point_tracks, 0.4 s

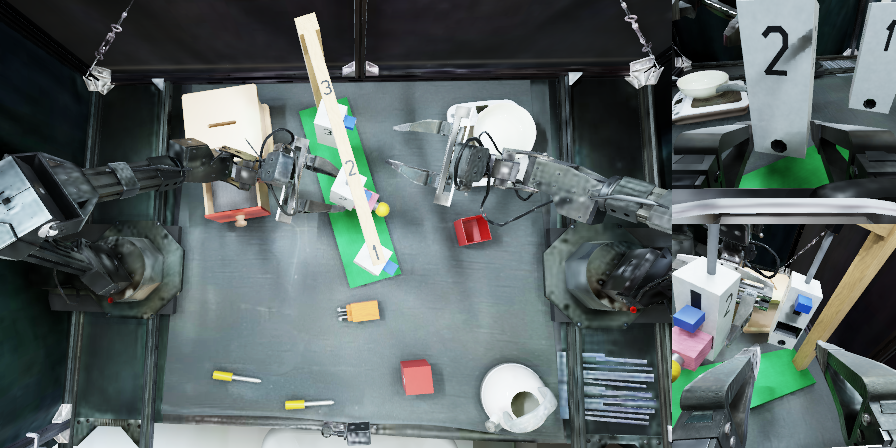R 98 -127 654, -94 -23 25, 17 -95 -26, 47. L 12 -56 724, 97 23 10, -22 97 -10, 44. Camera 851, -5 -11 -99
0: (471.6, 160.7, 0.624)
1: (392.0, 166.5, 0.662)
2: (400.5, 125.6, 0.645)
10: (277.4, 177.3, 0.712)
11: (338.8, 210.5, 0.721)
12: (346.5, 176.1, 0.727)

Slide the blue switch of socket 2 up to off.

0: (475.8, 181.4, 0.572)
1: (396.4, 181.7, 0.642)
2: (406.4, 140.5, 0.623)
10: (275.9, 188.7, 0.711)
11: (341.9, 208.6, 0.722)
12: (343.7, 180.3, 0.728)
